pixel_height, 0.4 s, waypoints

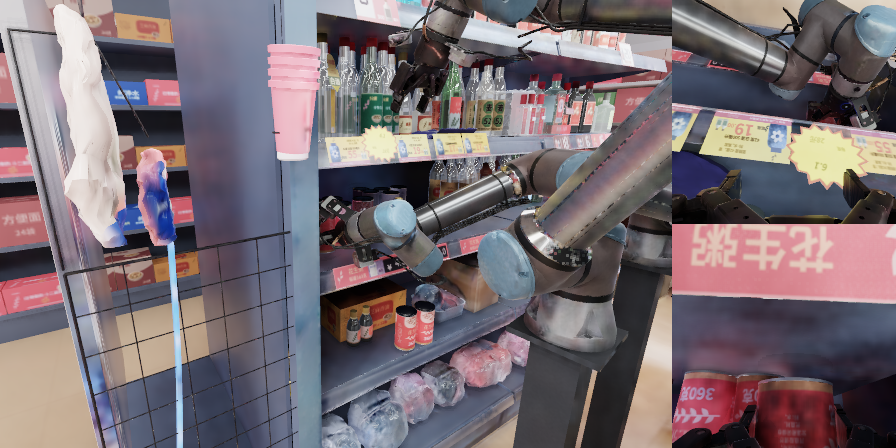R -35 309 931, -52 39 75, -82 0 -57, 65. L 164 -21 876, -31 87 38, -77 1 -64, 88. Camera 702, 0 27 96, 100 1 0

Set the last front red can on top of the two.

R377227426494475498459
